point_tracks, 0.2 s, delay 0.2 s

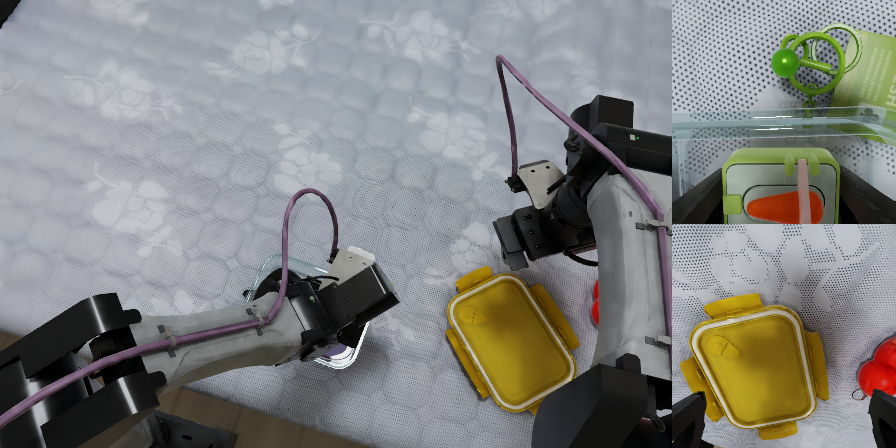R 275 33 692, 4 38 92, 97 -24 6, 85. L 3 126 792, 14 2 99, 92 36 -13, 51. Camera 806, 0 -38 -92
0: (573.5, 213.3, 0.582)
1: (502.2, 258.1, 0.690)
2: (575.6, 239.1, 0.695)
10: (325.9, 317.4, 0.673)
11: (359.3, 313.8, 0.787)
12: (316.8, 296.3, 0.797)

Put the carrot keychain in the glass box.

0: (573.5, 213.3, 0.582)
1: (502.0, 258.2, 0.690)
2: (575.8, 239.1, 0.696)
10: (326.7, 315.3, 0.677)
11: (357.5, 313.4, 0.792)
12: (319.0, 297.1, 0.801)
